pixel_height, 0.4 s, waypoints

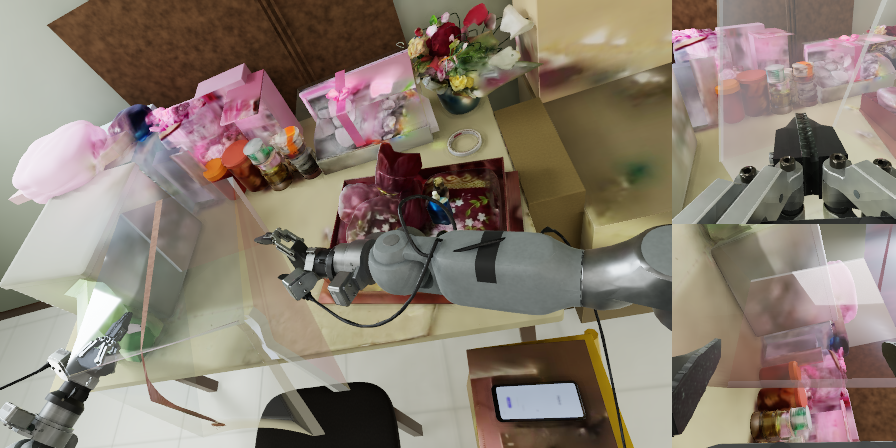R -410 592 416, -93 12 36, -1 -95 31, 100. L -719 563 335, 31 16 94, 95 0 -32, 0. Camera 862, -33 75 58, 92 40 0

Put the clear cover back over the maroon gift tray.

R260225369500504502499 L117280392500507501500
